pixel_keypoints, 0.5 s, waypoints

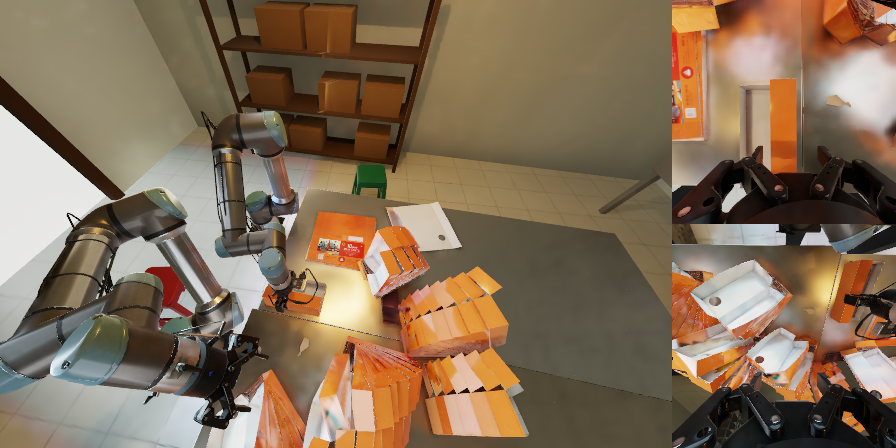R -170 342 479, 48 60 64, 20 -78 59, 88. L -191 296 896, 0 61 79, -21 78 -59, 88. Camera 1016, 0 -61 -79

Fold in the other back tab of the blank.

R376719501411782499432693501 L448591491449627492458589493
